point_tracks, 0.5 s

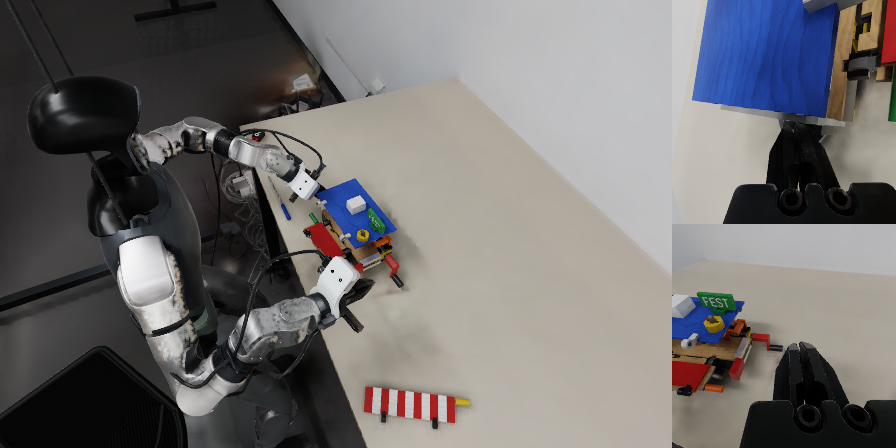R 58 109 733, 77 -26 59, 60 61 -52, 0. L -17 -61 997, 75 48 46, -60 78 16, 0. Camera 792, 0 -64 -77
0: (315.1, 310.0, 0.662)
1: (364.7, 280.7, 0.738)
2: (371.8, 288.3, 0.728)
10: (289.9, 172.5, 0.942)
11: (326.7, 202.3, 0.999)
12: (331.6, 195.8, 0.995)

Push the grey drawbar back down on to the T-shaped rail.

0: (315.2, 309.9, 0.662)
1: (364.8, 280.6, 0.738)
2: (371.9, 288.2, 0.728)
10: (287.9, 170.8, 0.945)
11: (324.9, 200.5, 1.000)
12: (329.9, 194.1, 0.997)
